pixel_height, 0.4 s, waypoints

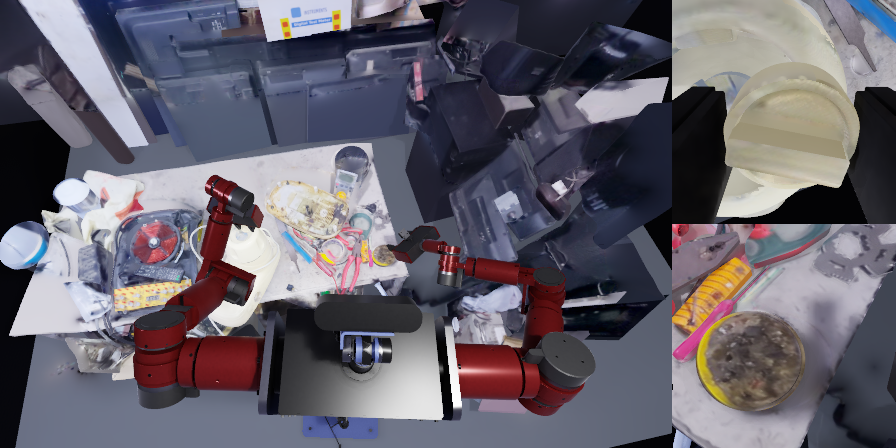R 242 1240 565, -42 79 46, 74 0 67, 73. L -292 1092 552, 8 99 7, 97 -6 -22, 37. Camera 1392, 1 89 46, 100 -1 0

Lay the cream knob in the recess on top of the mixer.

R398241153500500500498 L237228298501495507463
